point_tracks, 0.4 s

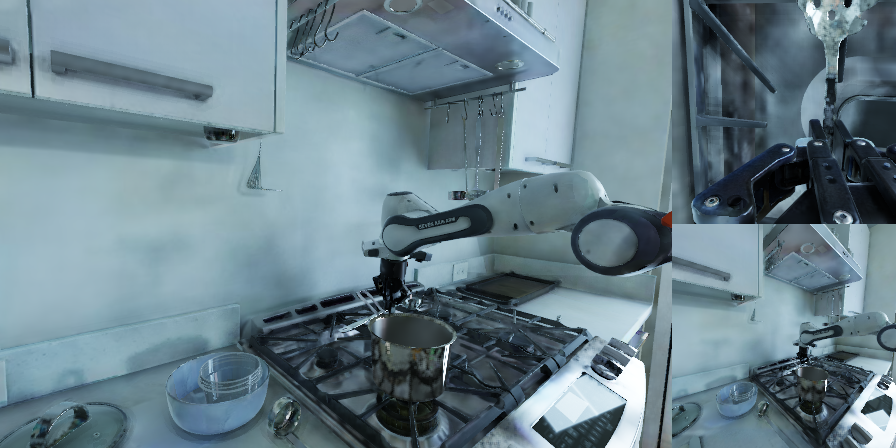R 158 248 991, -3 96 29, 64 24 -73, 11. Camera 401, 3 -99 -10
0: (392.9, 270.9, 0.956)
1: (385.9, 306.1, 1.002)
2: (393.8, 310.6, 0.980)

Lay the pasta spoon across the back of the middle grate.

0: (393.0, 271.1, 0.955)
1: (381.5, 303.9, 1.013)
2: (398.1, 313.2, 0.967)
